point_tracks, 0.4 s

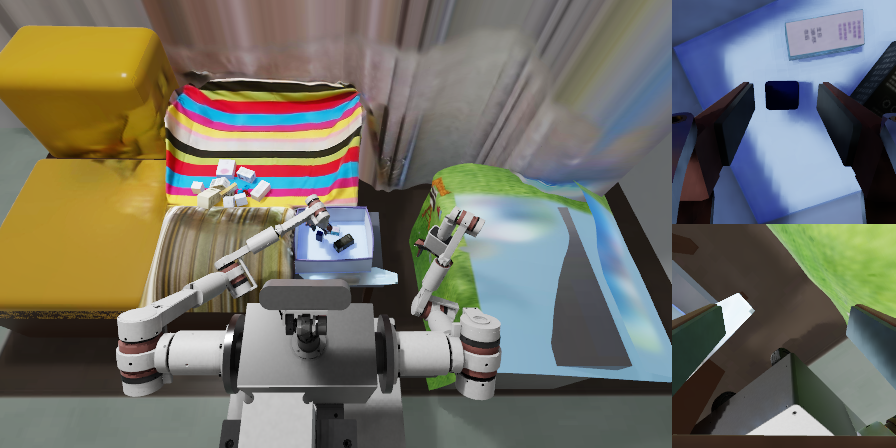R 335 139 1330, -2 53 85, 74 57 -34, 78. L -66 28 1537, 5 34 94, 94 31 -16, 45. Camera 1284, 2 -53 -85
0: (437.2, 246.6, 1.228)
1: (417.6, 254.3, 1.346)
2: (440.1, 270.8, 1.313)
10: (317.5, 220.7, 1.425)
11: (327.5, 233.2, 1.532)
12: (313.0, 228.4, 1.542)

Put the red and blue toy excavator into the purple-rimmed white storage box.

0: (437.2, 246.6, 1.228)
1: (417.6, 254.3, 1.346)
2: (440.1, 270.9, 1.313)
10: (312.5, 203.5, 1.346)
11: (323.4, 218.4, 1.452)
12: (308.1, 213.0, 1.463)
